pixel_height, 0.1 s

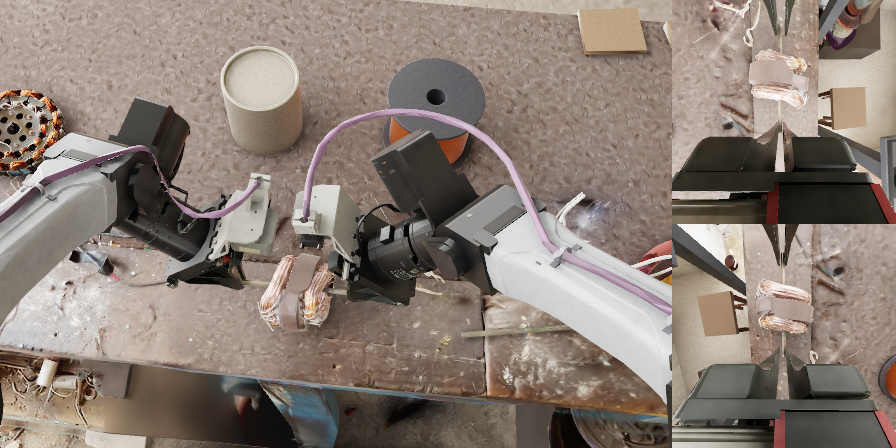R 18 767 284, -67 74 3, 14 9 99, 10. L -115 776 301, 70 70 -15, -12 -9 -99, 6. Camera 845, 0 90 43, 100 0 0

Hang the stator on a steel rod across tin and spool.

R361242125516500503490 L244226121516499498494
